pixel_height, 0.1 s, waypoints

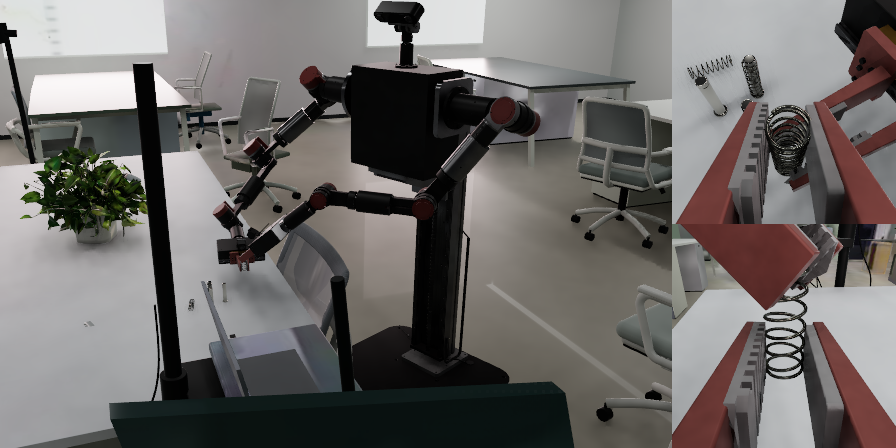R -267 767 1745, 22 5 -97, -98 0 -22, 14. L -262 733 1736, -74 64 19, 25 1 97, 13. Base. Camera 868, 0 34 94, 100 0 0

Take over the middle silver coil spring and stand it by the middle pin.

R245267099500500499498 L245256136500499499494 B500500500
